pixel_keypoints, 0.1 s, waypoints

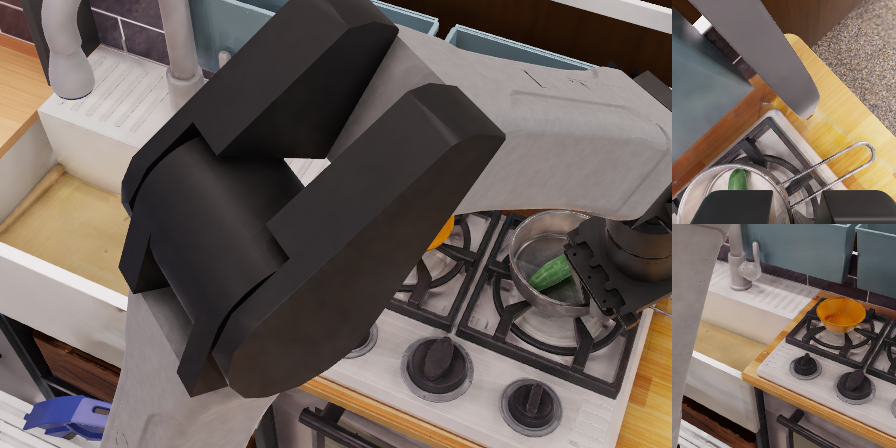R 207 65 671, 29 33 90, 40 81 -43, 5. Camera 613, 0 -60 -80

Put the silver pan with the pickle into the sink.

R761512427759571437773604439
